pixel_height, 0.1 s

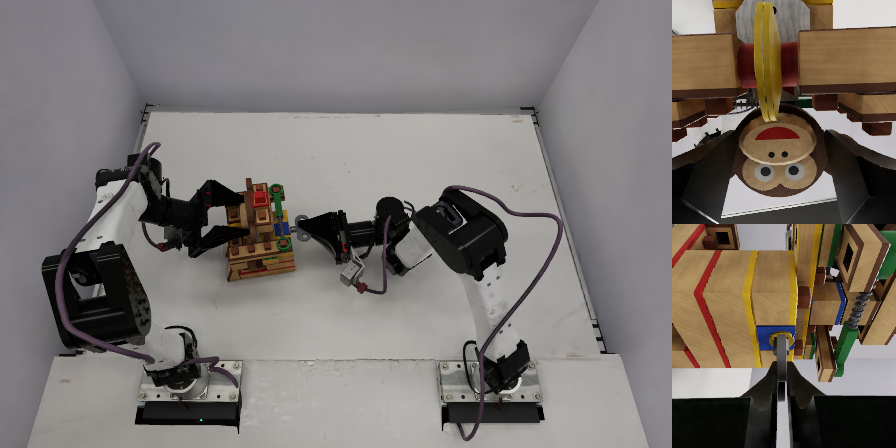R -58 850 475, -99 1 -16, -1 -100 0, 6. L -184 768 450, 76 63 15, -18 -3 98, 74. Camera 965, 1 87 49, 100 -1 0

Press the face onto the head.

R305227114500501500494 L237217197498500499501
